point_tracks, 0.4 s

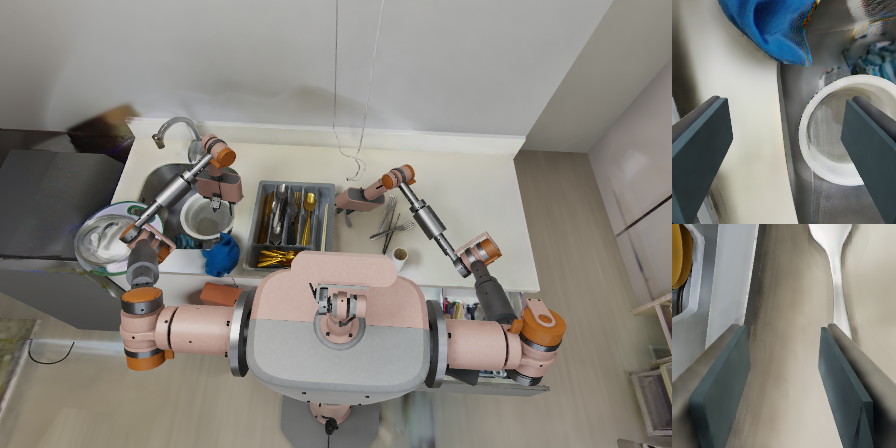R 28 -48 1434, -46 28 85, 89 10 45, 31. L -383 -50 1353, -9 62 78, -98 -19 4, 51. Camera 1293, 2 -49 -87
0: (360.5, 199.8, 1.332)
1: (337.4, 209.9, 1.422)
2: (349.9, 211.5, 1.445)
10: (218.8, 184.8, 1.260)
11: (213.6, 207.5, 1.354)
12: (233.7, 211.5, 1.352)

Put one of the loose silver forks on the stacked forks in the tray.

0: (355.2, 205.7, 1.324)
1: (341.1, 215.1, 1.434)
2: (354.1, 212.4, 1.445)
10: (218.8, 184.8, 1.260)
11: (213.6, 207.4, 1.354)
12: (233.7, 211.4, 1.352)
